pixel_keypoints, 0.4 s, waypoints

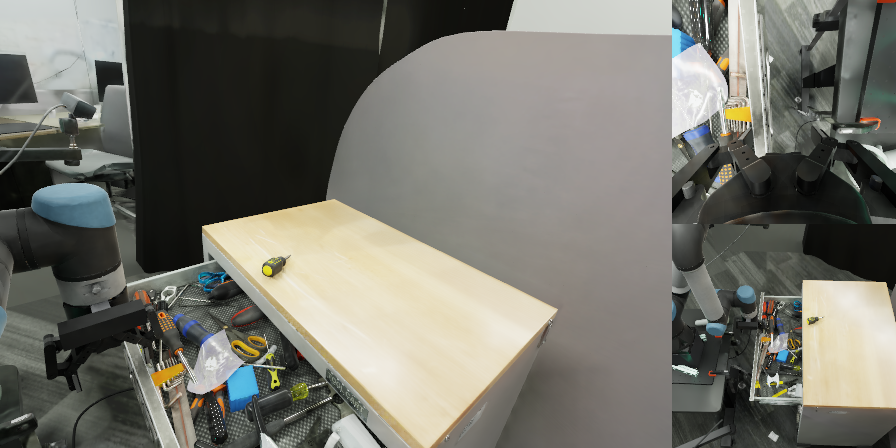R -354 234 527, -10 91 40, -76 19 -63, 85. Camera 390, 9 -91 -41

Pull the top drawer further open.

R244639465300707472218758467
